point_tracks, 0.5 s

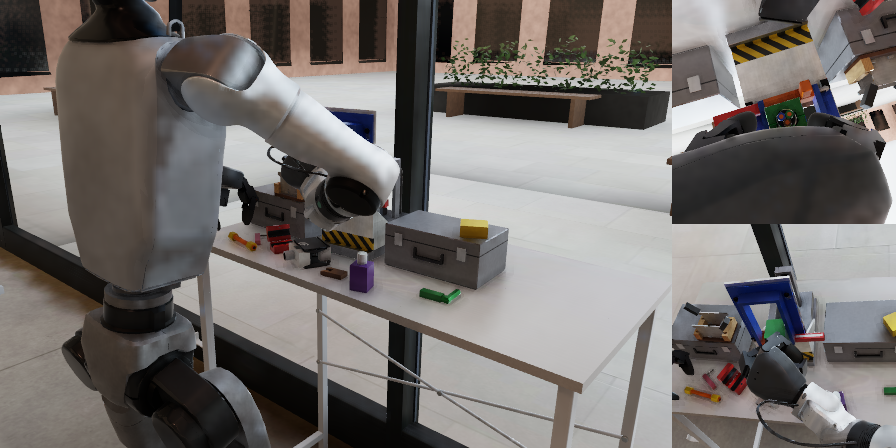R -11 -68 983, 41 29 86, -73 -46 50, 45, tips -27 59 130, -28 113 127, -56 47 56. L -207 -4 1163, 16 98 10, 80 -19 56, 50, tips 13 48 127, 12 106 132, 44 34 51. Camera 381, 0 -95 -30
0: (296.3, 156.5, 0.880)
1: (343.9, 192.3, 0.967)
2: (316.0, 176.0, 1.000)
3: (-0.027, 0.059, 0.130)
4: (-0.028, 0.113, 0.127)
5: (-0.056, 0.047, 0.056)
10: (222.1, 162.8, 1.151)
11: (248.4, 218.9, 1.183)
12: (217.0, 225.4, 1.143)
13: (0.013, 0.048, 0.127)
14: (0.012, 0.106, 0.132)
15: (0.044, 0.034, 0.051)

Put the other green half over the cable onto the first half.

0: (306.2, 156.3, 0.874)
1: (347.7, 198.2, 0.964)
2: (322.2, 171.7, 0.997)
10: (222.2, 162.8, 1.151)
11: (249.5, 218.7, 1.184)
12: (215.8, 225.6, 1.142)
